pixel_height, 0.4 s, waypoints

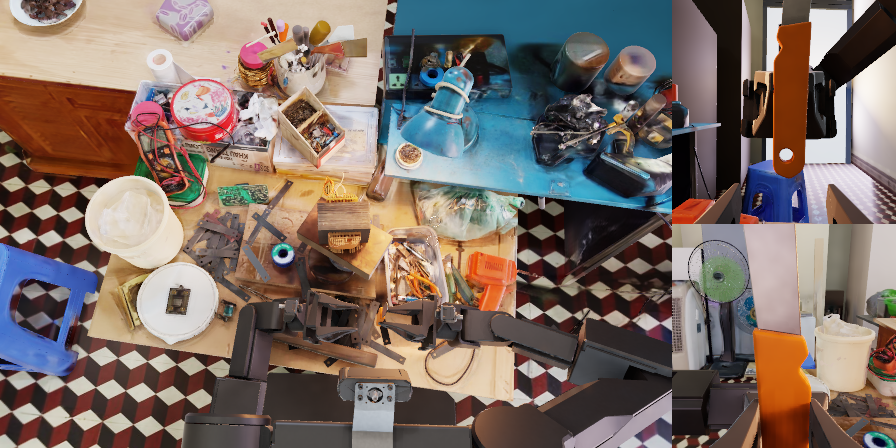R 98 996 191, -98 -18 9, 9 0 100, 23. L 37 1059 201, 91 -42 -8, -9 -1 -100, 42. Camera 1267, 0 93 35, 100 -1 0

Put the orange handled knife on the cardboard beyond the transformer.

R385317270500500500477 L377320231502501499499
